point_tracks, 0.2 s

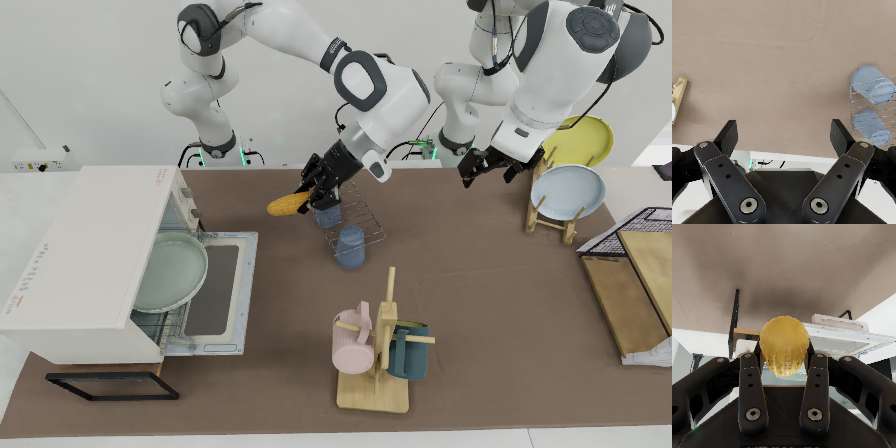R -78 -48 835, -68 59 43, 30 76 -57, 41. L 309 -86 785, -6 48 88, -98 12 -13, 88. Camera 916, 1 -61 -80
0: (338.0, 166.1, 0.783)
1: (297.2, 192.1, 0.852)
2: (304.2, 212.3, 0.818)
10: (512.3, 143.9, 0.679)
11: (460.8, 185.0, 0.778)
12: (509.5, 179.7, 0.792)

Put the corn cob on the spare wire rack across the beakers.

0: (347.1, 161.9, 0.814)
1: (309.2, 193.4, 0.871)
2: (311.7, 200.3, 0.859)
10: (512.5, 144.0, 0.679)
11: (460.8, 185.1, 0.778)
12: (509.5, 179.8, 0.792)
